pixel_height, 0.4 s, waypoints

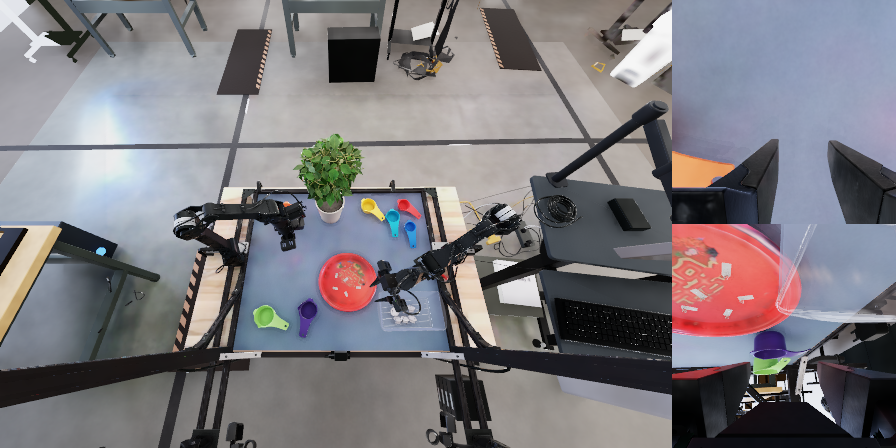R 146 899 140, -73 63 -27, 27 -9 -96, 52. L -198 958 395, 14 99 2, 23 -1 -97, 26. Camera 1035, 0 90 43, 100 0 0

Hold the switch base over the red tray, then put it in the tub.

R372291140486508504501 L289233079500496502499
